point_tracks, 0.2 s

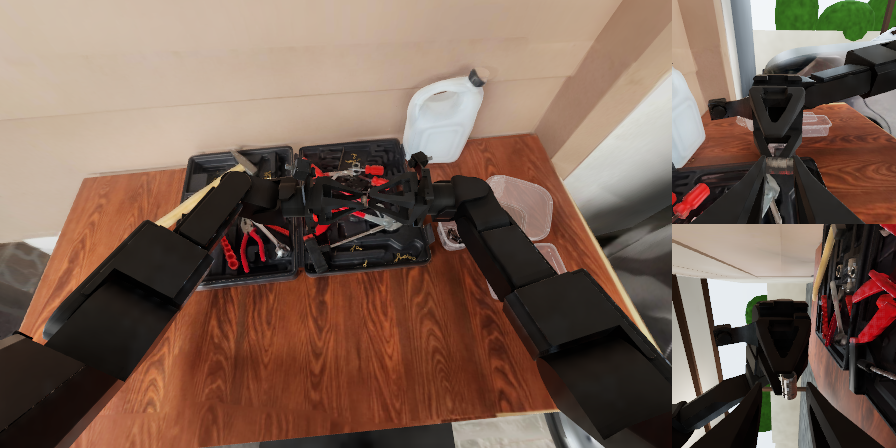R 72 -47 549, -100 -1 3, 2 48 87, 34. L 39 -43 546, 100 -1 -4, -1 87 -49, 21. Base. Camera 617, -4 -49 -87
0: (441.3, 199.0, 0.545)
1: (376.7, 190.1, 0.525)
2: (374.0, 206.4, 0.572)
10: (291.9, 201.7, 0.551)
11: (357.4, 210.2, 0.536)
12: (356.8, 191.6, 0.557)
base: (0.000, 0.000, 0.000)

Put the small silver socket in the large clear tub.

0: (439.2, 200.0, 0.546)
1: (374.3, 192.6, 0.527)
2: (372.2, 208.6, 0.573)
10: (291.9, 201.6, 0.551)
11: (357.3, 205.2, 0.542)
12: (357.0, 196.1, 0.551)
base: (0.000, 0.000, 0.001)
